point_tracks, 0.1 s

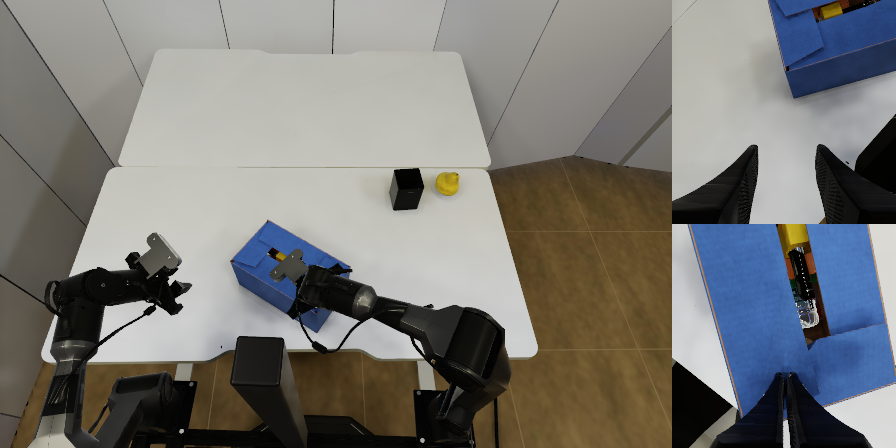R -50 150 904, -10 20 97, 71 -67 21, 0. L -319 112 828, 27 5 96, 69 68 -23, 39. Camera 997, 3 -54 -84
0: (316.3, 289.5, 0.787)
1: (310.1, 295.0, 0.902)
2: (316.7, 288.7, 0.906)
10: (134.5, 285.0, 0.713)
11: (187.4, 290.0, 0.822)
12: (169.7, 269.0, 0.835)

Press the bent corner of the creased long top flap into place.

0: (325.2, 291.1, 0.809)
1: (319.7, 298.1, 0.923)
2: (326.1, 291.9, 0.928)
10: (134.5, 284.9, 0.713)
11: (187.5, 290.2, 0.822)
12: (169.6, 269.0, 0.835)
